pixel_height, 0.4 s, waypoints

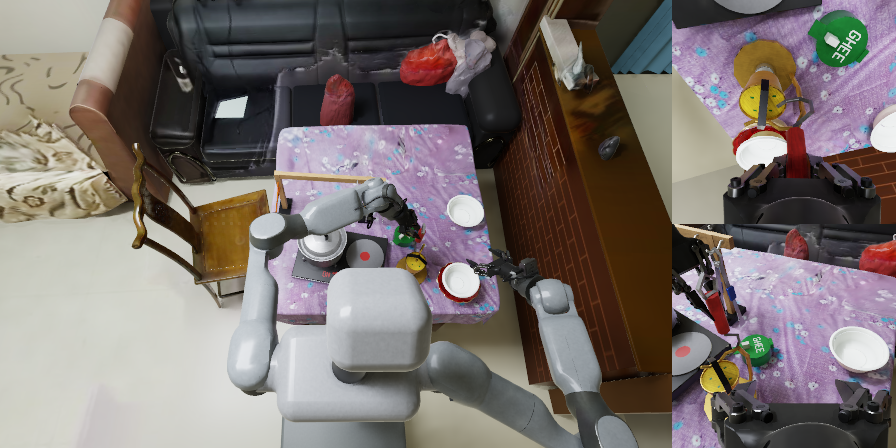R 478 1192 491, -32 67 67, 90 0 43, 89. L 292 1220 579, 58 81 -12, 29 -6 95, 23. Camera 1463, 0 89 46, 100 0 0

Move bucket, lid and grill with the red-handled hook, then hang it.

R479255271 L381219274499511500477
